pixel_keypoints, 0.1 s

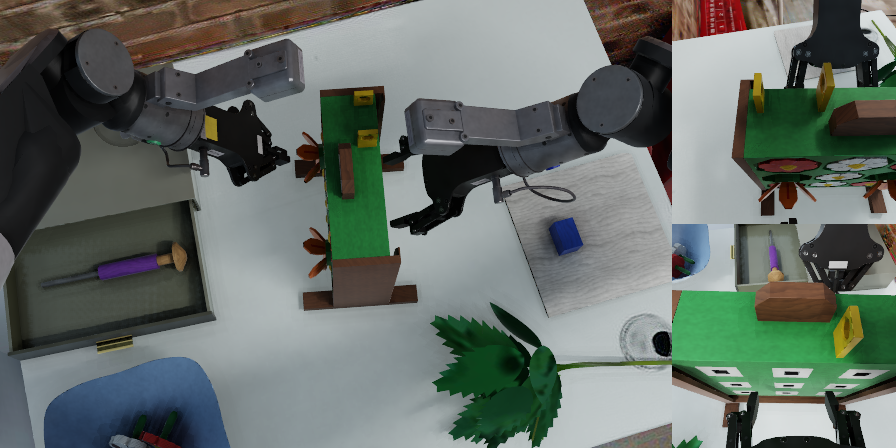R 69 -37 892, -70 25 66, -8 -96 28, 64. L -62 -74 919, 59 18 78, 9 95 -29, 0. Camera 980, 0 -29 -96

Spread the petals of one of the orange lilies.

R647400499559510498550394499 L371351492450408493448383493
